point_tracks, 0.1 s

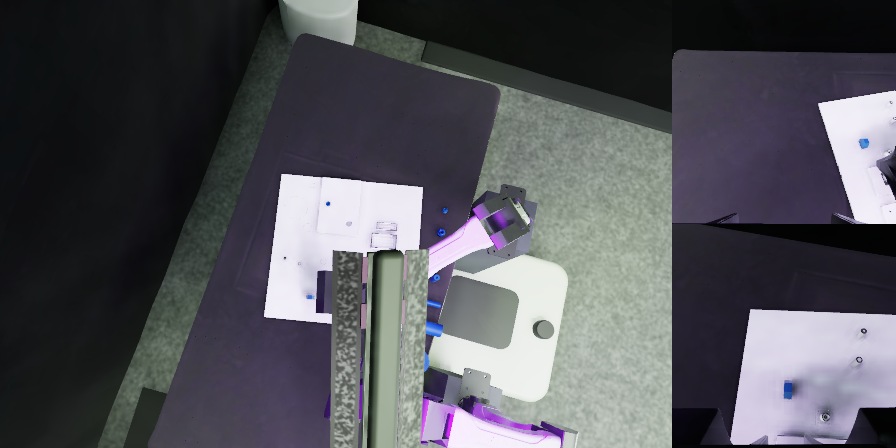R -11 182 1254, -71 12 69, 4 -98 21, 28. L 14 336 1080, -71 -7 70, 28 -94 20, 73. Camera 1338, 1 -20 -98
0: (368.5, 296.9, 1.171)
1: (331.1, 307.9, 1.248)
2: (331.9, 288.1, 1.259)
10: (387.0, 400.1, 0.996)
11: (348.9, 360.7, 1.089)
12: (336.6, 404.9, 1.071)

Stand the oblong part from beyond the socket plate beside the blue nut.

0: (362.1, 299.9, 1.178)
1: (325.2, 308.8, 1.257)
2: (326.9, 289.2, 1.267)
10: (387.0, 400.0, 0.996)
11: (348.9, 360.7, 1.089)
12: (336.6, 404.9, 1.071)
